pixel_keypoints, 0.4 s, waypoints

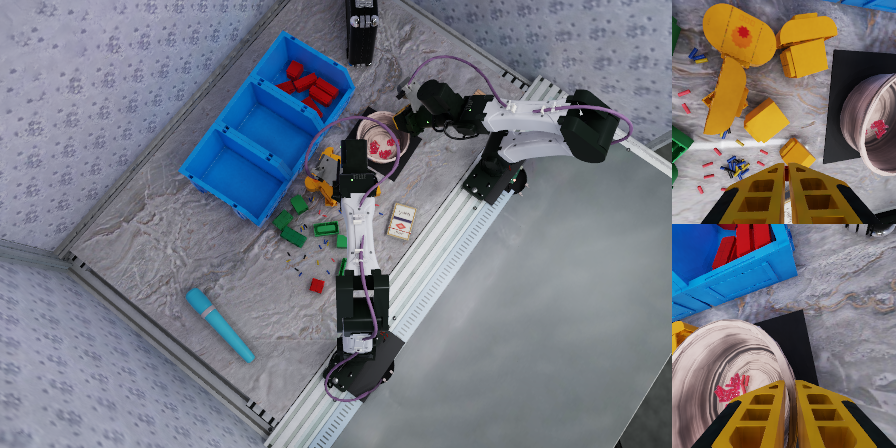R 162 -279 1305, -65 -12 75, 63 -64 44, 6. L 40 -97 1226, 0 -11 99, 50 -86 -9, 2. Camera 1290, 1 -20 -98

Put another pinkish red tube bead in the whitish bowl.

R597339500559345501563339499 L537383531539381527534385527
